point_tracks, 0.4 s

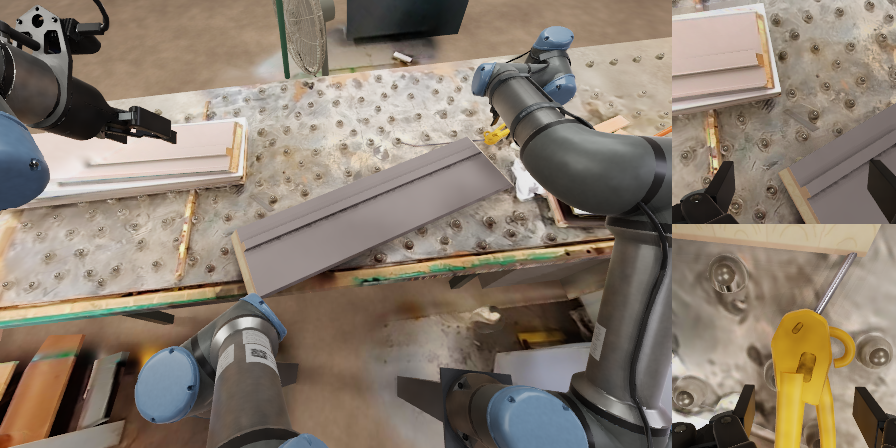R 569 -323 951, 11 42 90, -49 -77 42, 66. L -323 -149 482, 11 -1 99, 99 4 -11, 87. Camera 766, -4 -46 -89
0: (518.1, 101.8, 0.843)
1: (510.7, 138.3, 0.933)
2: (492.2, 122.6, 0.969)
10: (79.9, 111.4, 0.362)
11: (179.7, 138.6, 0.476)
12: (123.2, 138.5, 0.488)

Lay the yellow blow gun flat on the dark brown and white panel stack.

0: (515.8, 104.8, 0.852)
1: (502.4, 135.4, 0.954)
2: (496.4, 130.1, 0.966)
